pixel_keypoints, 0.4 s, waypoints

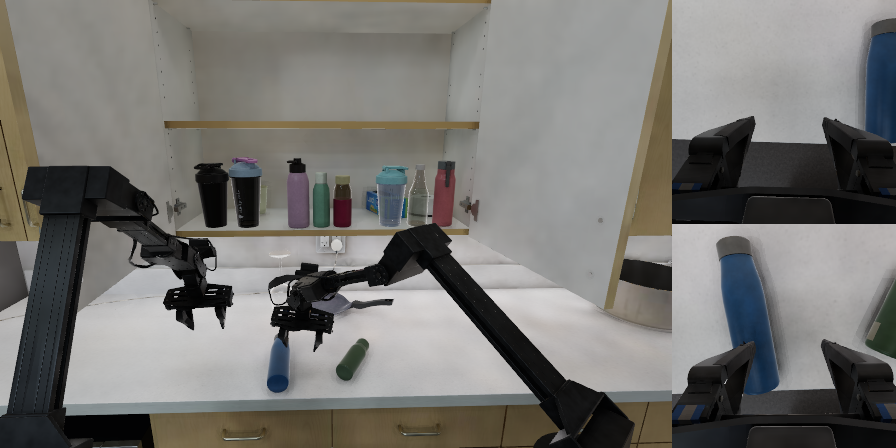R -91 313 922, -9 78 62, 99 12 -1, 67. L -317 248 879, 1 79 62, 100 -5 4, 68. Camera 627, 0 -97 -25

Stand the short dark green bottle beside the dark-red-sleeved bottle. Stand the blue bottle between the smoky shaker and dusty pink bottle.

R489623513474667514510678492 L392604534421655520383659519
